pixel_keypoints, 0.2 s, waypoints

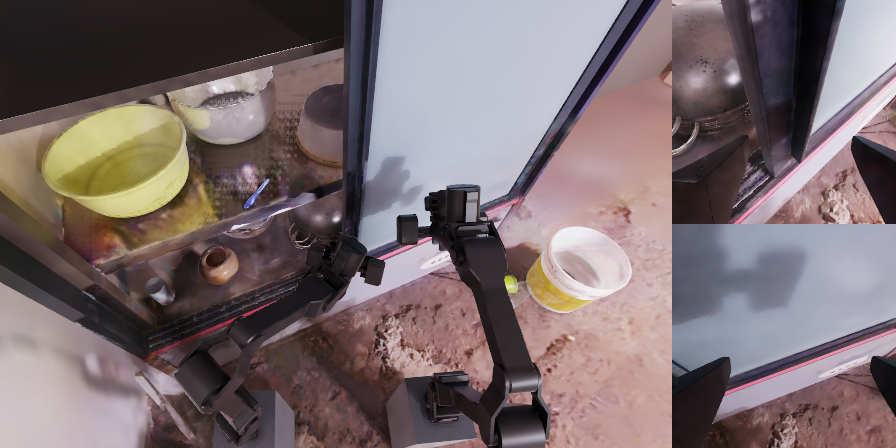R 217 -8 803, -6 -24 97, 100 -6 5, 86. L 39 76 908, 24 -32 92, 96 23 -17, 65. Camera 932, -1 -57 -82

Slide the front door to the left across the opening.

R613516499571497500616493499 L504571503532547502497534504
